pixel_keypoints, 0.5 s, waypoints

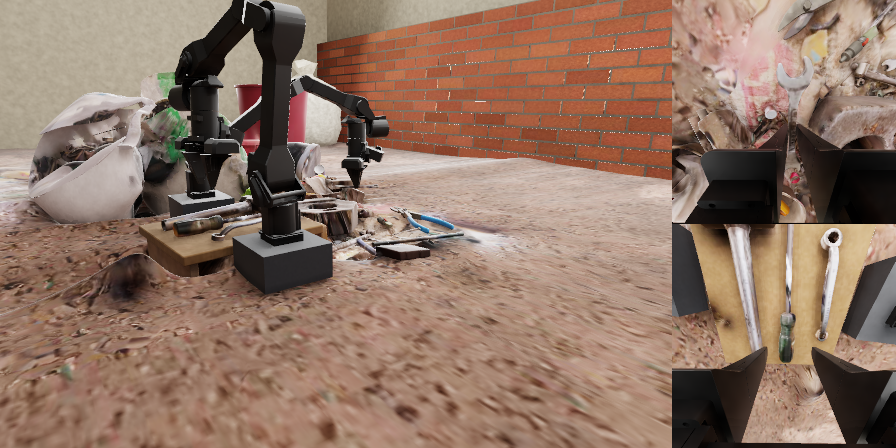R -279 -94 944, -3 98 20, 67 17 -72, 51. L 66 -127 1403, 2 97 23, -23 23 -94, 8. Camera 480, 0 -96 -27

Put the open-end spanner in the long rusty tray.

R370350500365432498378437503 L490383572487436577484435568
